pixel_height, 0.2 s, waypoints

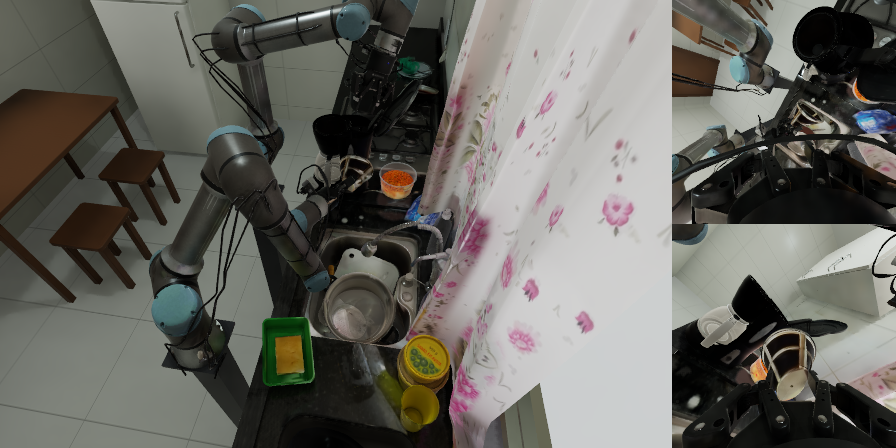R 44 875 960, 57 17 81, 56 -80 -22, 59. L 82 623 1012, -33 90 -30, 85 42 32, 53. Camera 1150, 0 75 66, 100 0 0

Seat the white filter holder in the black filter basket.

R348175311547508534460 L364109525495510499499
